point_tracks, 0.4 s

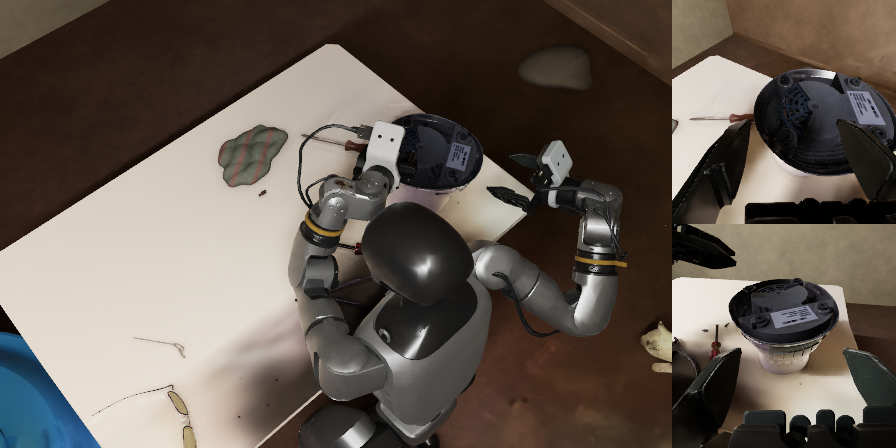R 293 -87 1261, -80 -30 52, 56 -68 47, 82. L 99 -124 1246, 28 -51 81, 95 25 -18, 65. Camera 1210, 0 -52 -85
0: (571.5, 193.3, 1.199)
1: (491.1, 193.2, 1.238)
2: (517.9, 155.2, 1.285)
10: (376.9, 183.9, 1.148)
11: (417.7, 157.2, 1.238)
12: (369.7, 145.7, 1.253)

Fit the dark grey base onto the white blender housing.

0: (571.4, 193.1, 1.199)
1: (491.0, 193.1, 1.238)
2: (517.8, 155.0, 1.285)
10: (376.3, 183.8, 1.148)
11: (417.0, 157.0, 1.238)
12: (368.7, 145.6, 1.253)
